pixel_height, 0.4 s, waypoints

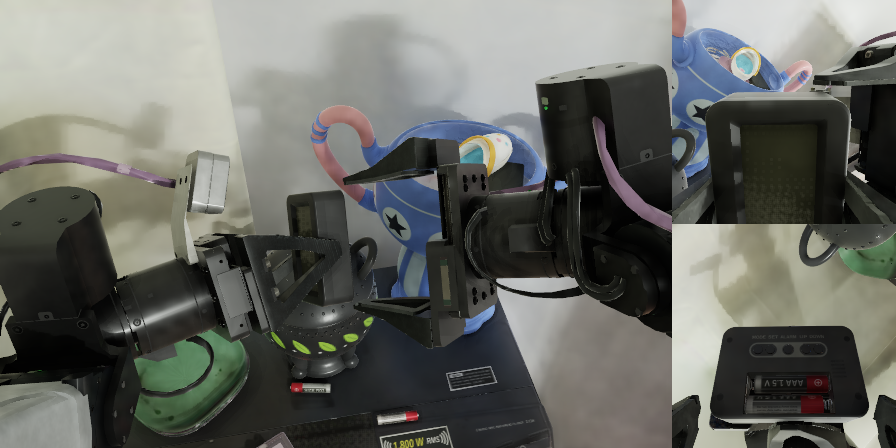R 11 369 315, -87 39 30, 7 70 -71, 89. L -34 385 320, 86 11 49, 43 -66 -61, 58. Camera 652, -2 74 67, 100 3 0

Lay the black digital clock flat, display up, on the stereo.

R479211283515521466501 L347300218499519547489
